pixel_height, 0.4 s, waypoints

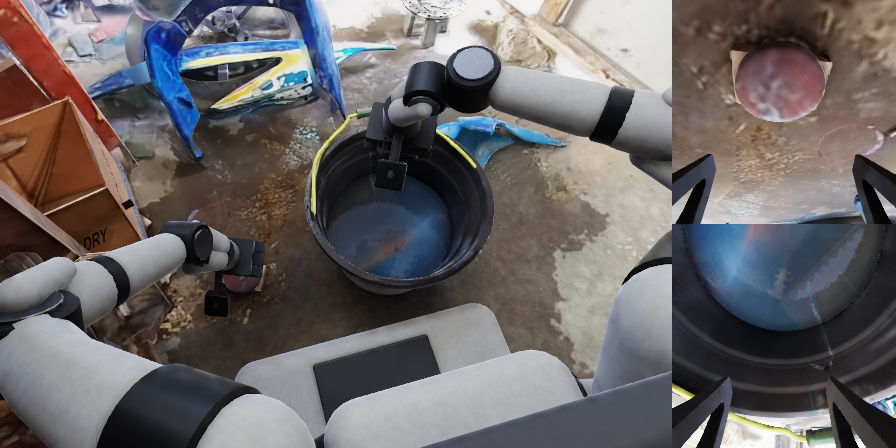R 109 651 452, 9 99 12, -97 6 24, 60. L -205 853 333, -2 96 28, -100 -5 8, 89. Camera 971, 0 90 43, 100 0 0

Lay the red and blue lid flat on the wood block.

done
